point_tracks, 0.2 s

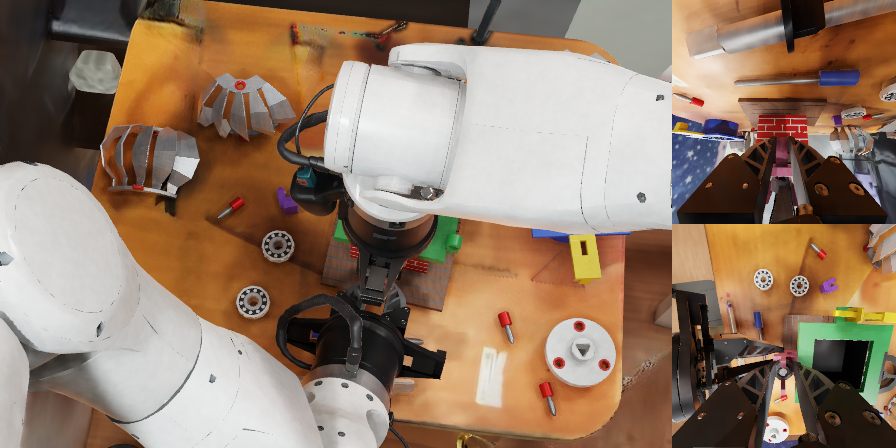R 49 33 869, -2 40 92, 21 -90 39, 20. L 43 58 906, 19 -53 82, -97 -22 8, 13. Camera 924, 0 -39 -92
0: (398.9, 205.9, 0.758)
1: (384.5, 279.9, 0.861)
2: (392.6, 239.9, 0.876)
10: (359.4, 366.1, 0.807)
11: (364.6, 280.2, 0.907)
12: (397.6, 287.9, 0.904)

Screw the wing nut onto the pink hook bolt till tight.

0: (399.3, 206.7, 0.757)
1: (383.6, 268.8, 0.864)
2: (396.0, 252.5, 0.870)
10: (360.3, 366.1, 0.807)
11: (372.3, 281.6, 0.906)
12: (392.6, 286.4, 0.904)
